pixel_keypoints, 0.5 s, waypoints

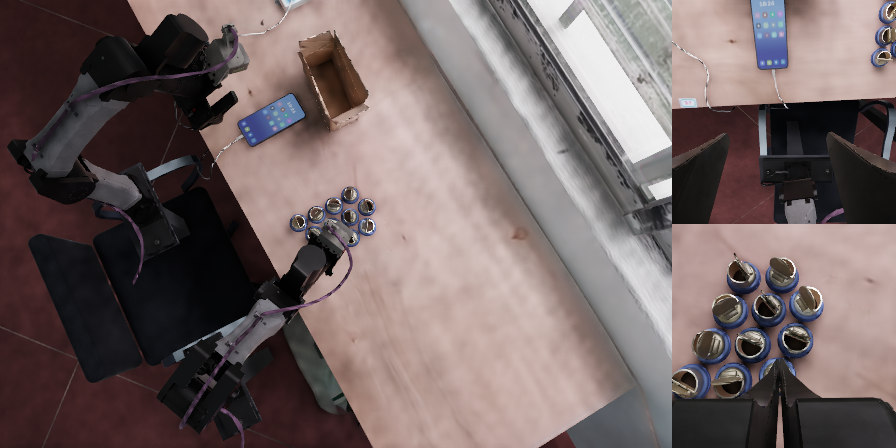R 1 38 1229, 53 -58 62, 79 61 -10, 0. L -243 -240 1023, 42 -8 90, 45 88 -13, 87. Camera 1289, 0 -16 -99

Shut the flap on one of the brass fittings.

R471575502496522503503529503 L330301500
